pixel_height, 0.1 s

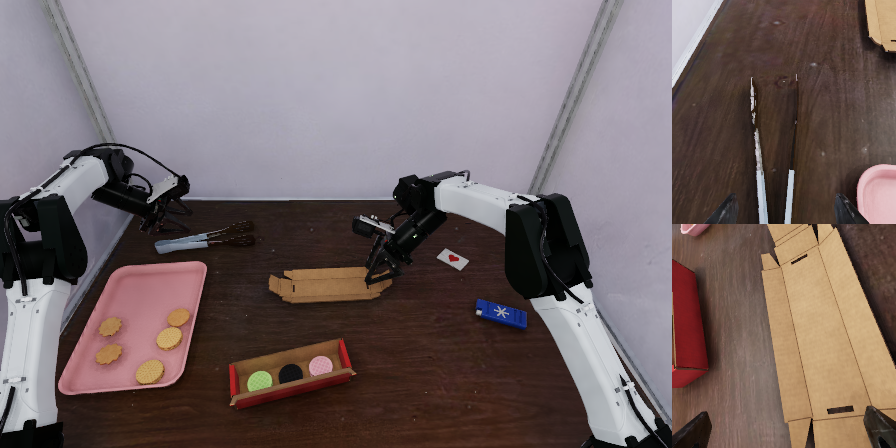R 74 598 561, -70 66 -28, 9 47 88, 94. L -355 568 695, 75 64 19, 19 7 -98, 59. Camera 665, 0 64 77, 100 0 0

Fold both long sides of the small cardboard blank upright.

R371271067500500500501 L190220106500500501501
